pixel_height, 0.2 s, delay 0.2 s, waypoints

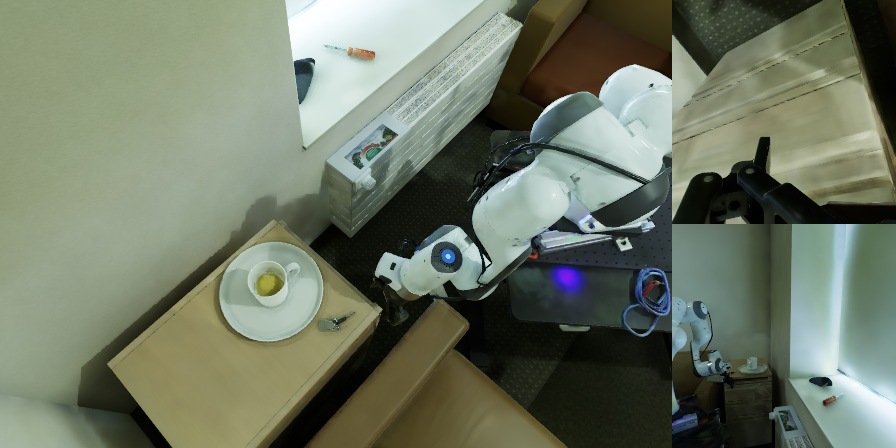R 118 1146 342, -32 95 0, 30 10 -95, 88. Camera 1266, 0 89 45, 100 0 0

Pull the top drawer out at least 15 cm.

R369292118499499499501
